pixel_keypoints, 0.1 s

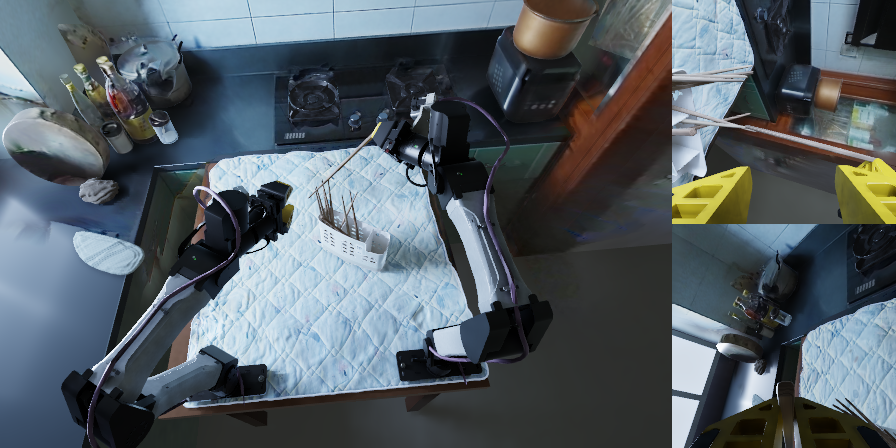R 90 -189 765, -62 -45 64, 61 24 75, 5. L -103 -53 779, 50 -53 69, 3 -78 -62, 44. Camera 958, -3 -55 -83

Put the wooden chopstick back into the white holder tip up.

R594423516553378510555387504 L417504489452435485456477490
